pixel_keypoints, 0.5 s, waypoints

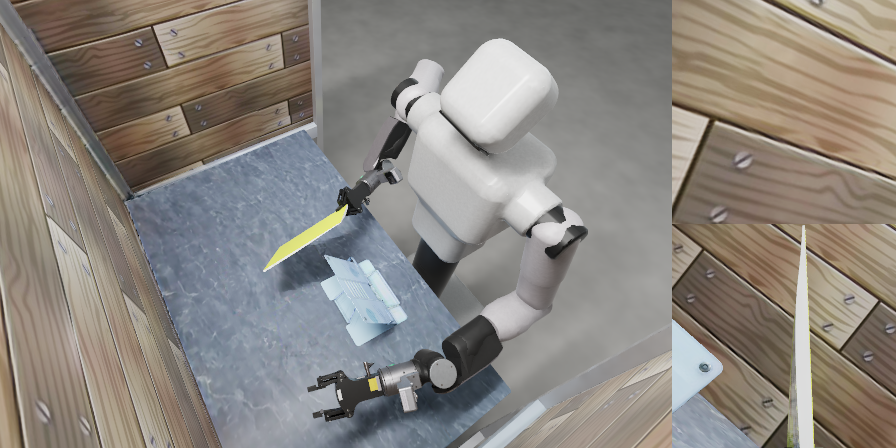R 13 -37 1119, -53 53 -66, -56 -80 -19, 7. L -38 362 812, -97 20 -15, -22 -96 15, 44. Camera 1075, 0 -56 -83

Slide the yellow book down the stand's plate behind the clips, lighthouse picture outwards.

R517465424496492405491486414 L552725493497718456498761475
